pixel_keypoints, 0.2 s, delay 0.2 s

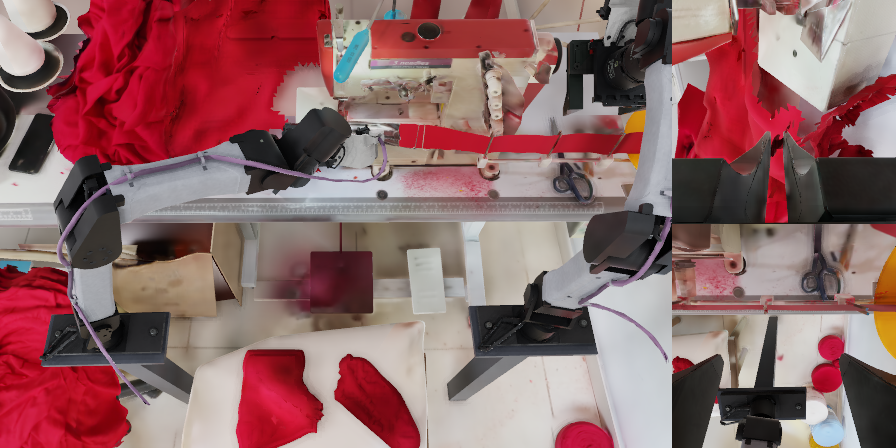R 417 -191 885, 2 -4 100, 100 -2 -2, 87. L -57 -174 1002, 22 -48 85, 10 88 47, 9. Camera 1018, -1 -43 -90

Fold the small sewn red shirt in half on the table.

R795302500722325500792323500 L455392508473362505471347509
